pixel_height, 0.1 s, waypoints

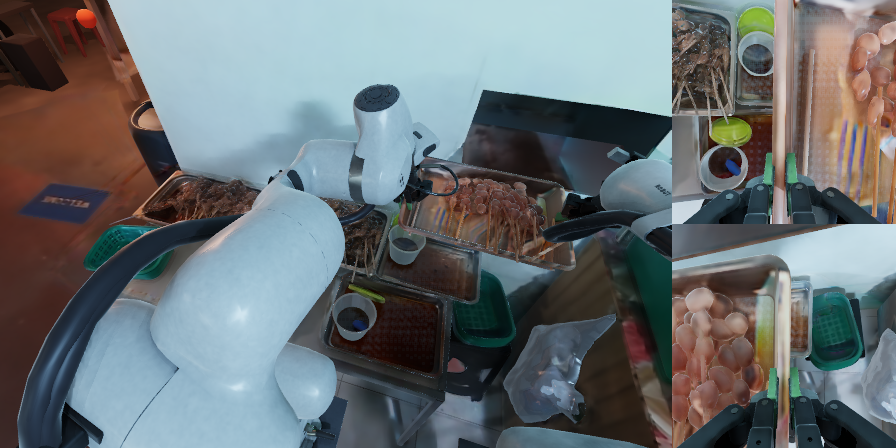R 525 567 520, -16 84 51, 92 32 -24, 12. L 165 561 562, 30 92 26, 93 -23 -28, 13. Camera 1055, 0 75 66, 100 0 0

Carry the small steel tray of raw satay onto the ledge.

R601206517502496498488 L437197514495494498487
